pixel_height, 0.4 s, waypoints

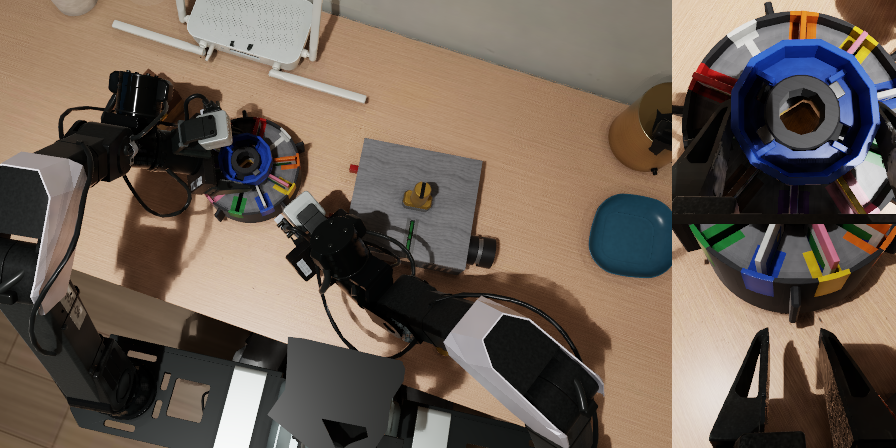R -56 871 201, -54 60 59, 74 0 67, 29. L -140 851 290, 75 65 11, 17 -3 -99, 79. Camera 929, 0 98 22, 100 0 0

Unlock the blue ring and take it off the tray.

R299221055500500500499 L244163068499500500459
